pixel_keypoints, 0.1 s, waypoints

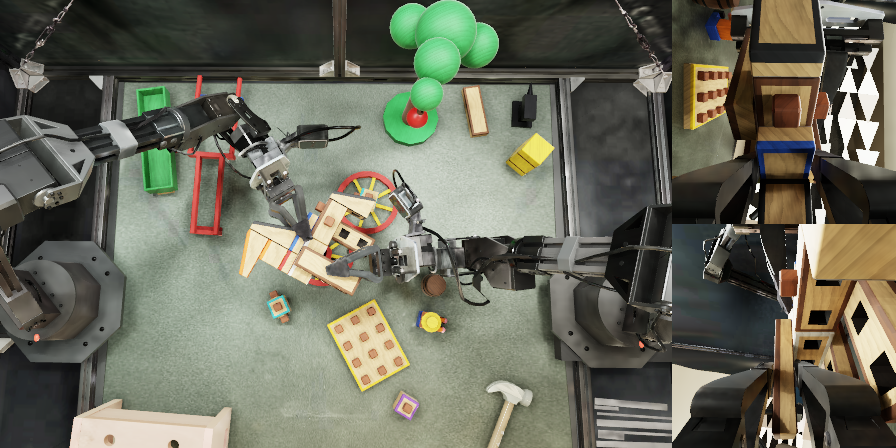R -5 64 684, -99 6 -14, -13 9 99, 15. L -47 18 707, 57 82 -2, 13 -12 -98, 31. Camera 861, 0 -15 -99

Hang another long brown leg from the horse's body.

R579557499499565518498565496 L425419497470517518470519475
